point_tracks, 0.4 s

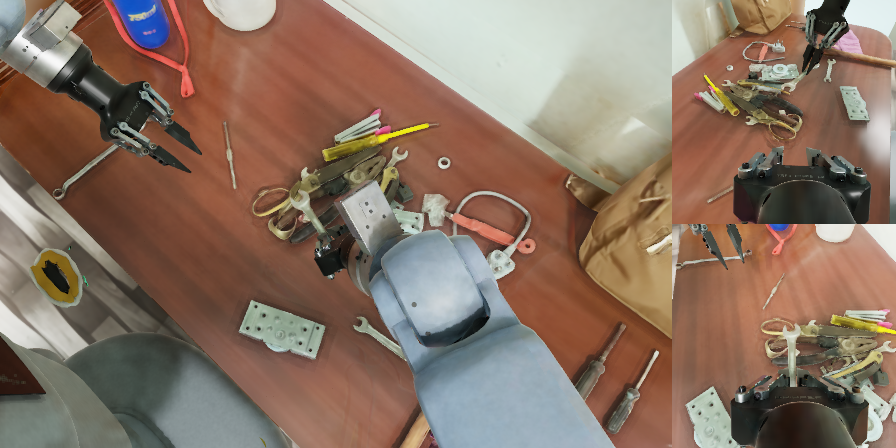R -15 14 705, -32 -13 94, 83 -52 21, 10. L -207 -92 722, 65 53 55, -36 85 -39, 31. Camera 751, 0 -39 -92
0: (356.7, 249.4, 0.593)
1: (316.3, 239.7, 0.702)
2: (334.5, 228.4, 0.709)
10: (115.0, 102.8, 0.656)
11: (181.3, 173.3, 0.713)
12: (198.4, 144.6, 0.732)

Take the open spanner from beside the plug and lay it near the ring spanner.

0: (296.7, 221.5, 0.596)
1: (260.6, 222.0, 0.702)
2: (271.1, 212.3, 0.707)
10: (165.8, 114.4, 0.652)
11: (211.2, 197.4, 0.699)
12: (238.8, 172.4, 0.714)
